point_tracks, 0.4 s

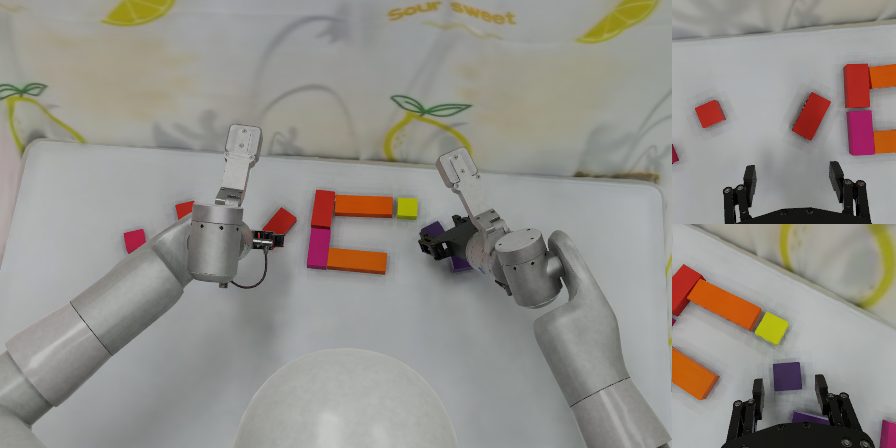R 157 10 1449, -31 -18 93, 87 -44 20, 48. L -127 17 1396, 4 -1 100, 99 10 -4, 69. Camera 1382, 0 -41 -91
0: (480.2, 247.5, 1.337)
1: (423.8, 241.4, 1.442)
2: (463.8, 220.6, 1.456)
10: (233.0, 238.9, 1.276)
11: (277.1, 239.6, 1.394)
12: (214.1, 233.1, 1.398)

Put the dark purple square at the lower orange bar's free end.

0: (473.9, 247.9, 1.360)
1: (418.5, 242.0, 1.466)
2: (458.6, 221.3, 1.480)
10: (233.2, 238.4, 1.275)
11: (277.8, 238.9, 1.393)
12: (213.9, 232.4, 1.397)
